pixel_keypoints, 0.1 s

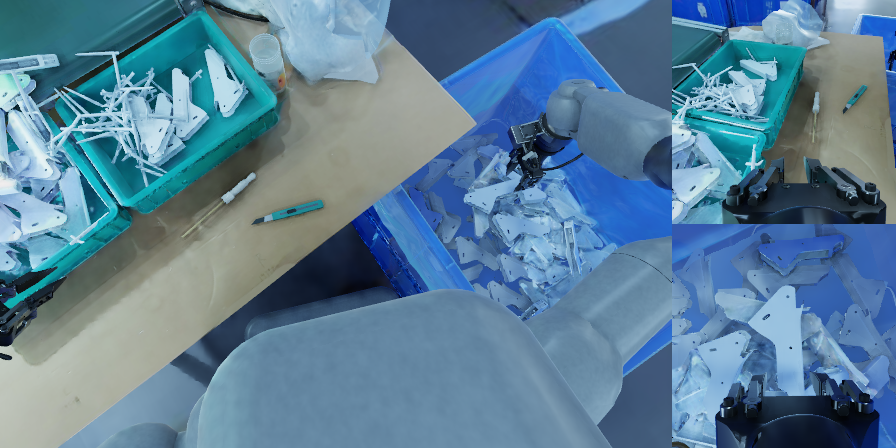R 431 -103 1114, -3 39 92, -22 -90 37, 48. L -417 77 677, 43 -46 77, 82 55 -13, 21. Camera 857, 0 -24 -97

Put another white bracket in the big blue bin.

R696388453683449456669408459 L142654500233590500211565501
